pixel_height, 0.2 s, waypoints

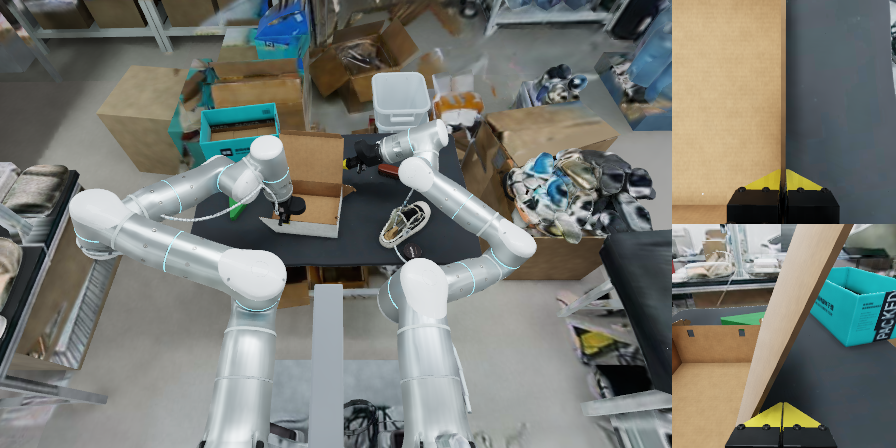R 3 1100 969, -84 52 12, 14 0 99, 0. L -222 1179 749, 0 100 0, -13 0 -99, 3. Camera 1266, -2 85 53, 100 2 0

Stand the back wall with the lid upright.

R343167166500499500500 L286223085500500500497
